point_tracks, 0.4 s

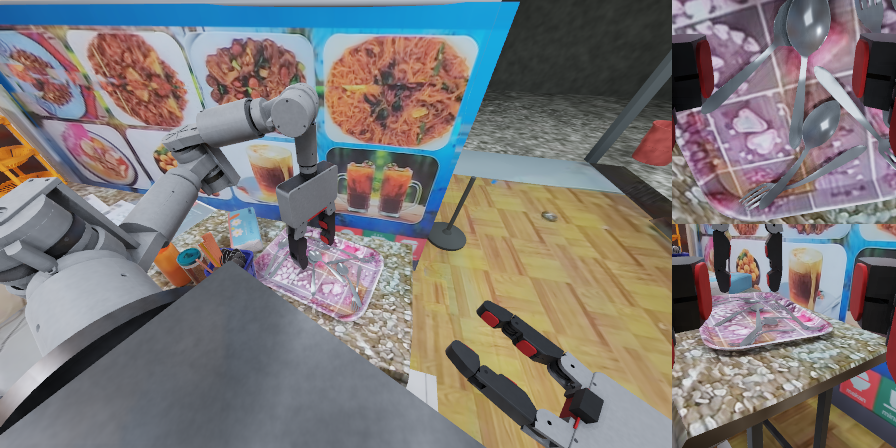R 286 221 478, -63 -53 56, 77 -44 46, 106. L -70 88 753, -1 73 68, 67 -51 55, 106. Base. Head 35 43. Camera 665, 0 -73 -68
0: (537.5, 382.1, 0.411)
1: (456.8, 350.3, 0.449)
2: (486.9, 311.0, 0.507)
10: (312.5, 224.1, 0.671)
11: (328.0, 240.2, 0.788)
12: (300.5, 262.1, 0.719)
base: (0.000, 0.000, 0.000)
head: (0.610, 0.750)

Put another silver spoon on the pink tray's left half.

0: (537.4, 382.1, 0.411)
1: (456.7, 350.2, 0.449)
2: (486.9, 310.9, 0.507)
10: (318.1, 226.2, 0.681)
11: (329.0, 247.5, 0.778)
12: (313.1, 259.5, 0.740)
